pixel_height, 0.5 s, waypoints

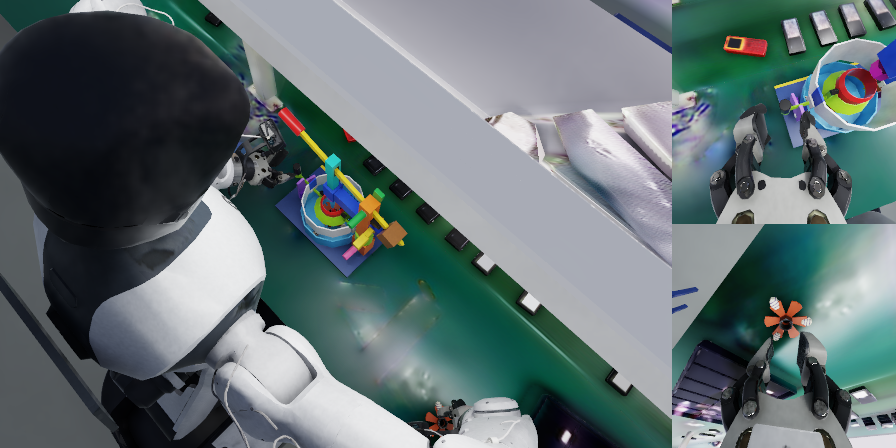R 247 1066 -65, -12 99 -1, -10 0 99, 34. L -122 994 518, 71 61 36, 45 0 -89, 43. Camera 1131, 0 94 35, 100 0 0

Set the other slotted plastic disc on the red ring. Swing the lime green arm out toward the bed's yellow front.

R445424038500501501501 L297168113500500500501
